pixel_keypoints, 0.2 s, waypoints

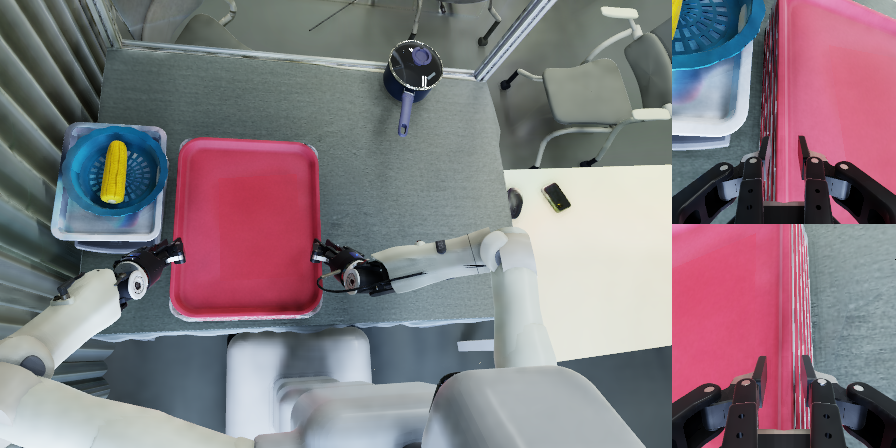R -32 49 1048, -45 -34 82, 85 11 51, 31. L -370 45 978, 10 -34 94, 99 -8 -14, 31. Camera 1140, 19 -28 -94

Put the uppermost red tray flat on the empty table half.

R509563506479530508494532503 L310565507346530507328532506
